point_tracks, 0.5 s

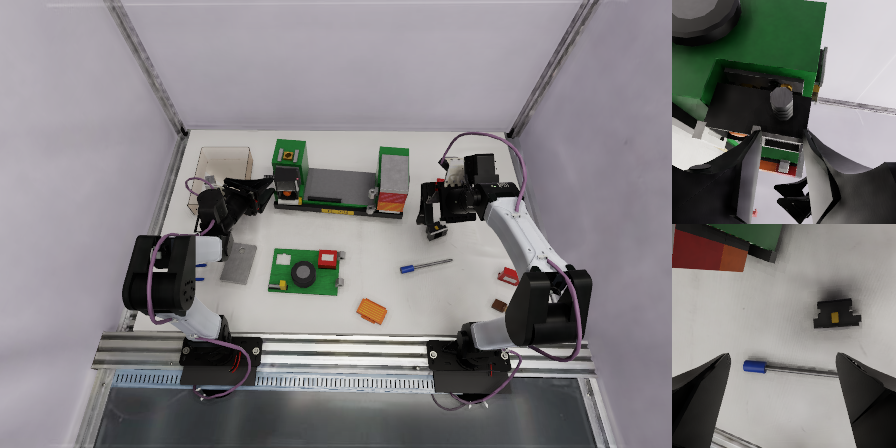R 259 -18 952, -32 0 95, 94 -9 32, 89. L -187 -106 990, 39 -70 60, 3 -65 -76, 35. Camera 956, -1 -50 -87
0: (465.4, 216.3, 0.838)
1: (416.9, 219.0, 0.935)
2: (452.9, 215.5, 0.969)
10: (243.2, 215.1, 0.917)
11: (265.9, 177.3, 0.969)
12: (268.2, 192.1, 1.011)

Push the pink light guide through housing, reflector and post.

0: (465.5, 216.4, 0.838)
1: (417.0, 218.9, 0.935)
2: (453.0, 215.4, 0.969)
10: (240.6, 215.5, 0.917)
11: (261.7, 177.3, 0.970)
12: (264.5, 192.4, 1.012)
